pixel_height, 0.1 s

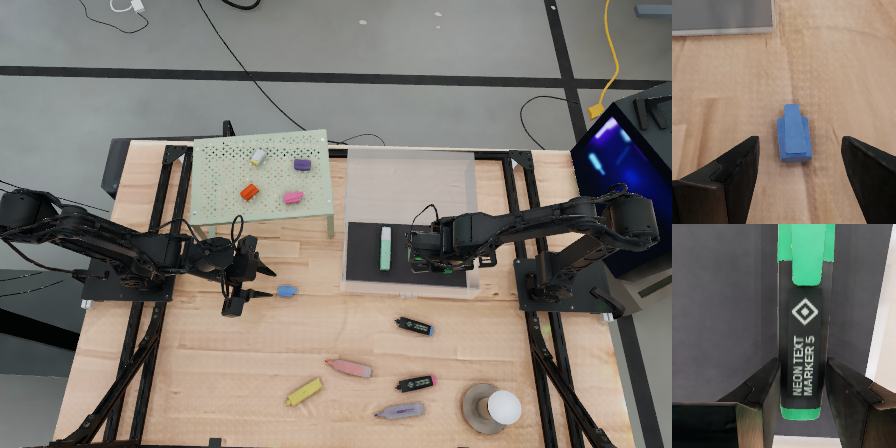R 253 980 332, 7 98 18, 100 -7 4, 23. L -161 976 279, 78 62 -10, -12 -1 -99, 44. Camera 1032, -1 91 40, 100 1 0

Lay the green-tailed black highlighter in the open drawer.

R445263032500511500477 L269284057500500500501
